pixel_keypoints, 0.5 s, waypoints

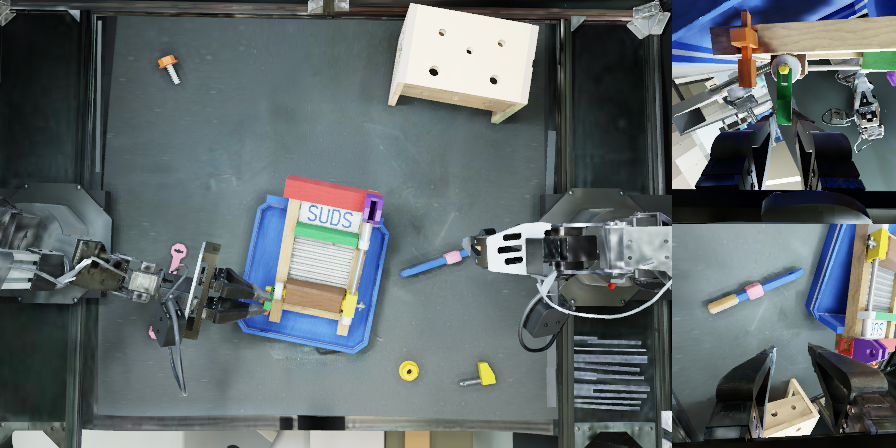R 209 27 705, -40 3 91, -91 5 -40, 32. L -114 122 733, 94 26 20, 31 -88 -34, 13. Camera 859, 2 -5 -100

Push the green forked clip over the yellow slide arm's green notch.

R705528500653526499627529501 L352584520430601525427618518
